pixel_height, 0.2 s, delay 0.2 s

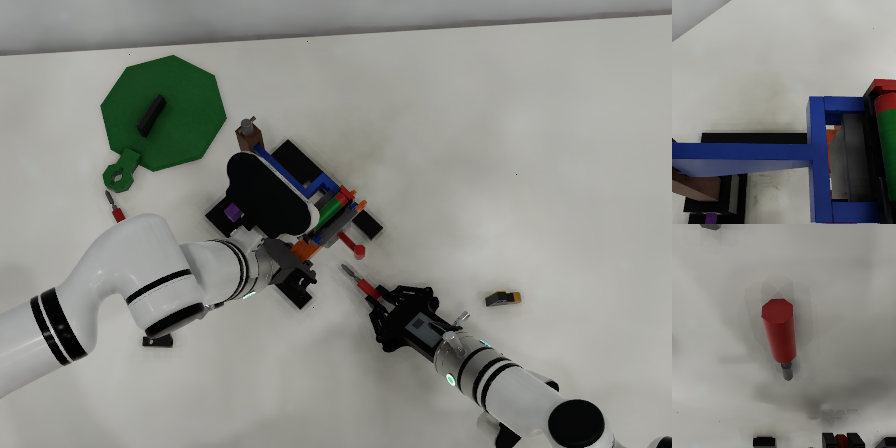R 54 1008 212, -54 62 56, -72 0 -70, 11. L -48 941 245, 22 94 27, 71 4 -70, 22. Camera 1038, 0 96 29, 100 0 0

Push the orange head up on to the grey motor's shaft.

R380300026500500500489 L288264095500501499478
